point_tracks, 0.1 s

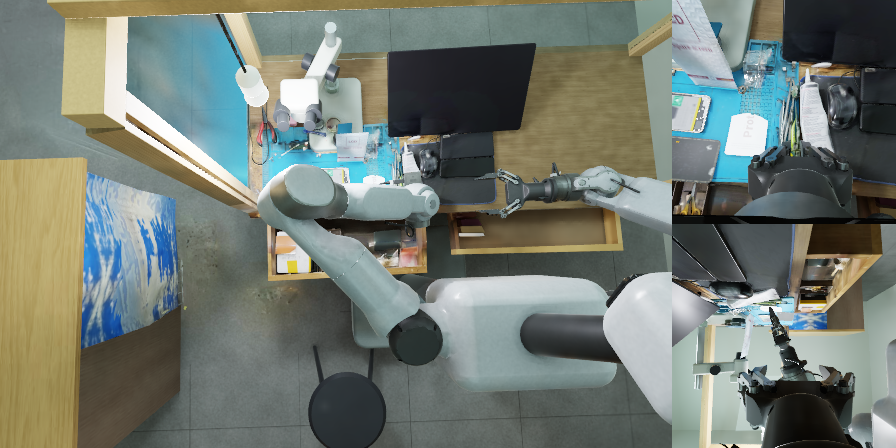R 392 -81 993, -98 5 17, 4 99 -10, 89. L 216 -116 1142, 5 -26 96, 99 -11 -8, 18. Camera 1164, 0 -10 -100
0: (523.0, 192.3, 0.973)
1: (475.4, 175.9, 0.998)
2: (478.3, 214.5, 0.987)
10: (409.1, 194.5, 1.026)
11: (409.4, 187.0, 1.141)
12: (397.6, 188.4, 1.144)

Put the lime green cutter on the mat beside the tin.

0: (523.0, 192.2, 0.973)
1: (475.4, 175.9, 0.998)
2: (478.3, 214.4, 0.987)
10: (408.1, 193.7, 1.039)
11: (408.4, 186.4, 1.154)
12: (396.6, 187.9, 1.156)
